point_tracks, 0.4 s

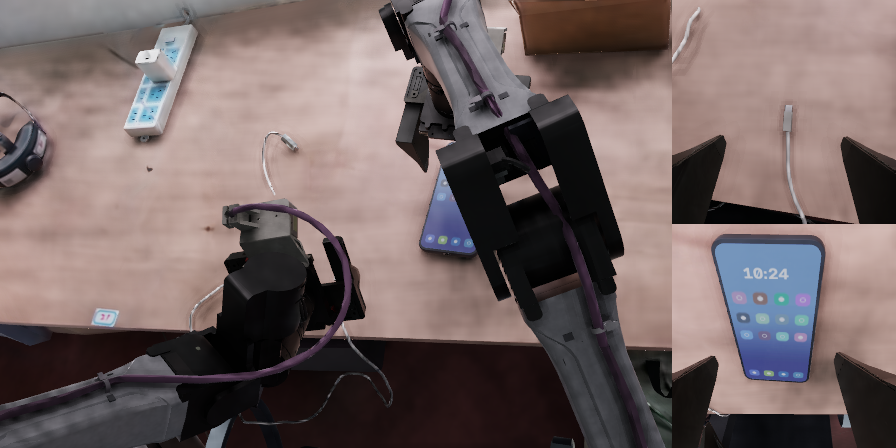R 154 -75 786, 30 39 87, 91 15 -38, 87. L -21 65 788, 22 -52 83, 93 -15 -33, 87. Camera 716, -37 -46 -81
0: (447.2, 109.6, 0.681)
1: (419.7, 158.2, 0.806)
2: (506.2, 168.0, 0.766)
10: (292.5, 342.8, 0.688)
11: (360.2, 271.9, 0.770)
12: (279.7, 282.6, 0.806)

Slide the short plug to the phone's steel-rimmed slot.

0: (447.5, 115.7, 0.692)
1: (420.0, 162.2, 0.817)
2: (505.4, 172.1, 0.777)
10: (300.0, 336.1, 0.712)
11: (352.2, 269.2, 0.797)
12: (304.4, 274.7, 0.821)
